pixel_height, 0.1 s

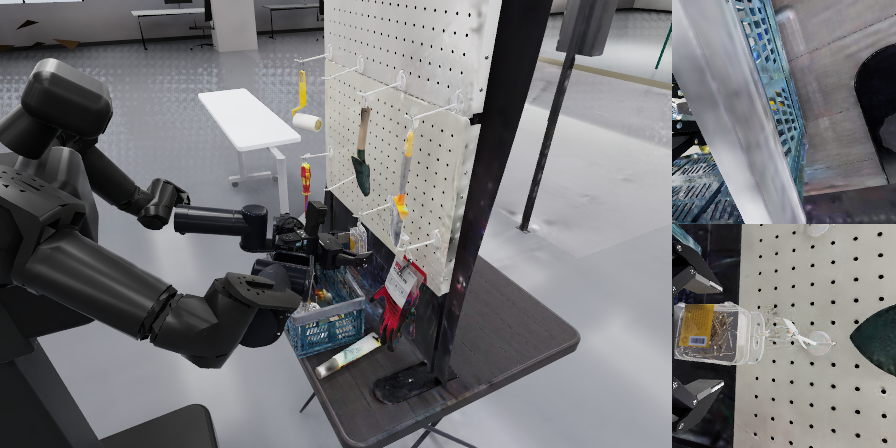R 61 598 859, 85 19 49, 50 -1 -87, 92. L -80 829 990, 30 95 -5, 95 -29 11, 21. Camera 889, 0 53 85, 100 0 0

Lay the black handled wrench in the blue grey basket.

R361245293501500500501 L311284061500500499479
